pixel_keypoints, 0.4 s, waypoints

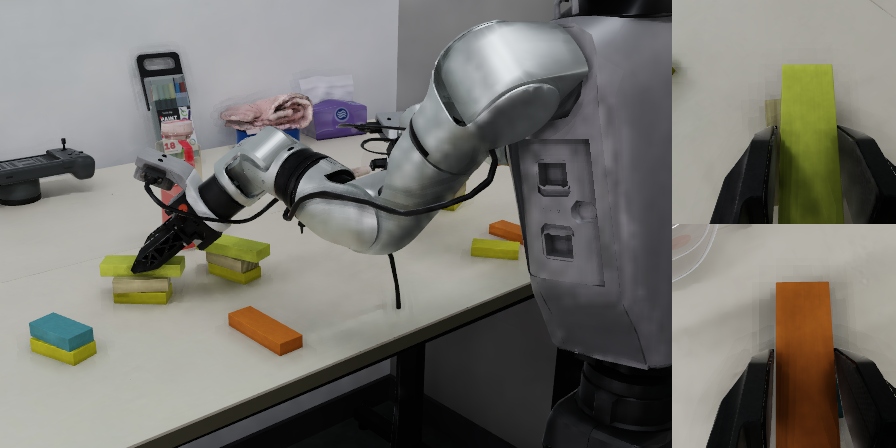R 80 -40 1171, -20 46 87, 96 -9 27, 28. L -213 39 905, -78 59 22, 1 -33 94, 28. Camera 386, 0 -94 -34

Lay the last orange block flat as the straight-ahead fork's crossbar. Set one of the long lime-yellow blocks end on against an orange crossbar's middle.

R580392502550460505563458498 L388458497310549482306559511
